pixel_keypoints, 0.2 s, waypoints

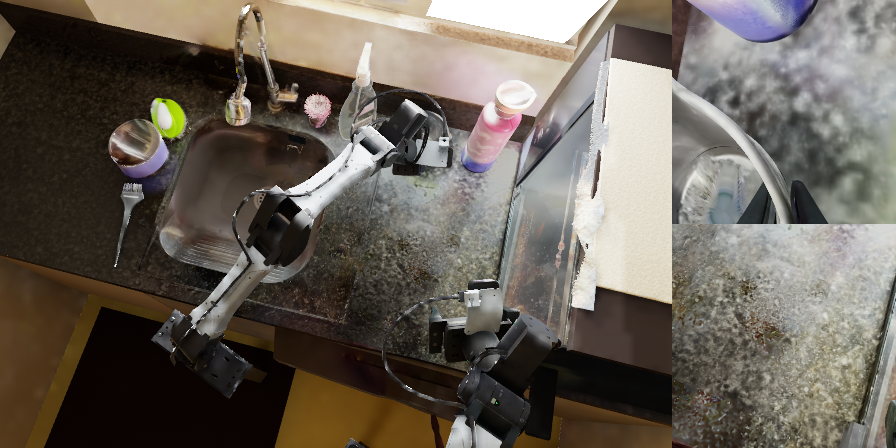R 217 149 875, -7 -42 91, 100 -9 3, 97. L 206 -157 1183, 59 0 80, -7 100 5, 9. Camera 1118, 0 -33 -94

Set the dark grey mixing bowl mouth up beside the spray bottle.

R649697497591634498661623497 L563389500588405500589393500
